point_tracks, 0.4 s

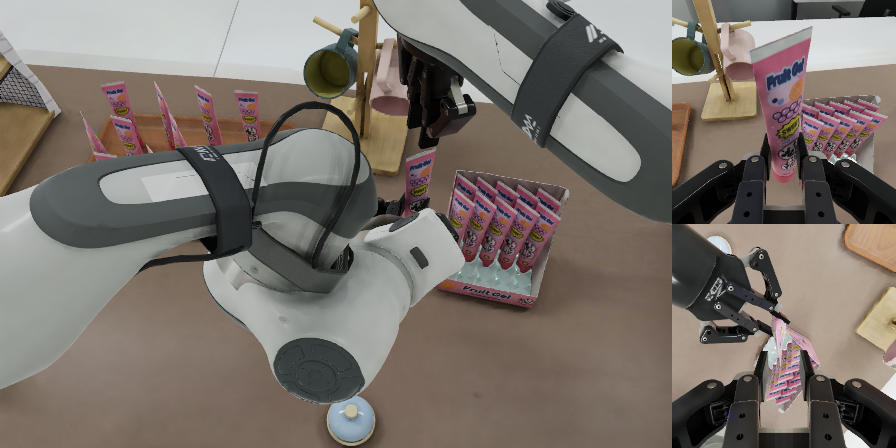R 96 -105 663, -2 58 81, -31 -78 55, 30. L 98 -23 759, 33 -40 86, 94 26 -24, 24. Camera 851, -1 -57 -82
0: (440.9, 36.8, 0.565)
1: (432.6, 144.1, 0.649)
2: (414.9, 112.8, 0.676)
10: (390.1, 246.7, 0.656)
11: (431.4, 210.3, 0.754)
12: (397.1, 201.2, 0.764)

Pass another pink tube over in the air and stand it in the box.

0: (433.7, 39.0, 0.554)
1: (430.6, 146.8, 0.639)
2: (409.6, 115.4, 0.666)
10: (380.0, 245.0, 0.645)
11: (412.2, 204.4, 0.746)
12: (396.6, 200.1, 0.750)
